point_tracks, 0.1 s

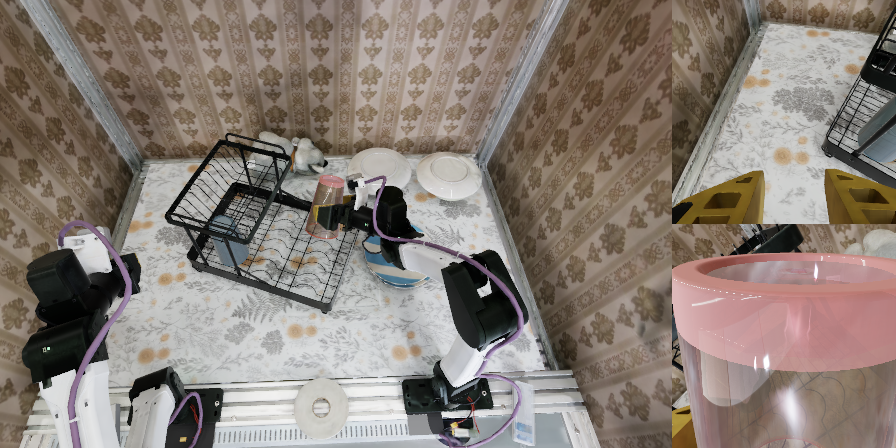R -24 -45 907, -85 -31 42, 51 -27 82, 75. L -421 73 712, -22 -37 90, 96 -22 15, 30. Camera 924, 1 -56 -83
0: (369.6, 220.7, 0.856)
1: (315.8, 210.3, 0.868)
2: (336.0, 201.5, 0.946)
10: (96.2, 295.8, 0.604)
11: (132.1, 258.7, 0.716)
12: (105.0, 264.9, 0.709)

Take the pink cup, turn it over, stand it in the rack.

0: (377.7, 223.0, 0.842)
1: (329.2, 206.0, 0.874)
2: (340.5, 204.8, 0.919)
10: (102.0, 278.7, 0.591)
11: (138.0, 237.8, 0.697)
12: (111.0, 244.0, 0.692)
